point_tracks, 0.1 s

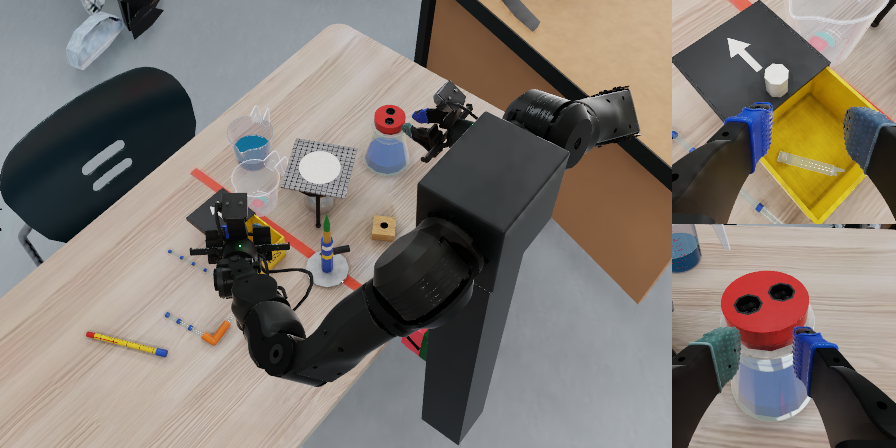R 148 -196 1421, -77 -26 59, 58 -67 46, 31. L -169 12 1314, -6 -33 94, 100 -6 4, 41. Camera 1206, 1 -56 -83
0: (466.6, 134.6, 1.351)
1: (405.6, 130.6, 1.409)
2: (419.6, 114.9, 1.433)
10: (237.3, 255.7, 1.201)
11: (258.9, 229.9, 1.316)
12: (224.5, 231.8, 1.313)

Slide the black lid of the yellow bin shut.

0: (466.5, 134.7, 1.351)
1: (405.4, 130.8, 1.409)
2: (419.7, 114.7, 1.433)
10: (233.6, 252.7, 1.204)
11: (255.6, 228.8, 1.320)
12: (221.1, 230.8, 1.317)
